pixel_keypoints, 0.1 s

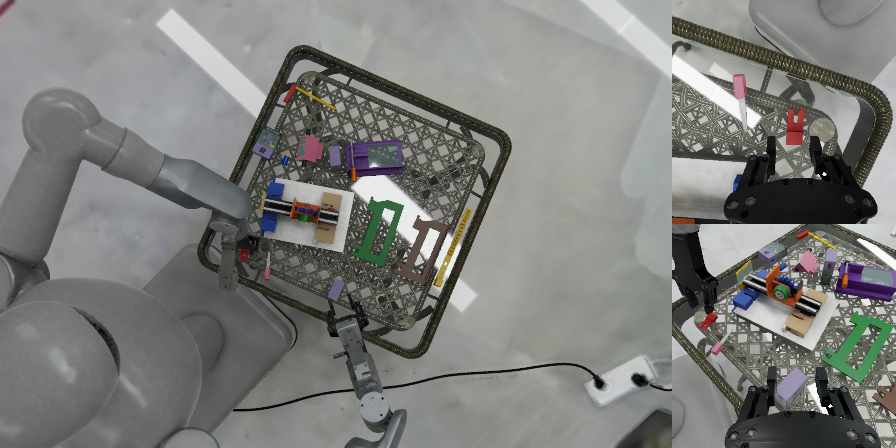R 12 179 1295, -26 -76 59, 95 -31 2, 37. L -226 61 1425, -2 36 93, -99 -10 2, 32. Camera 1491, 0 -10 -99

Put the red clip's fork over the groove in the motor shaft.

R521691500494625500516615500 L401514506395537505419542506
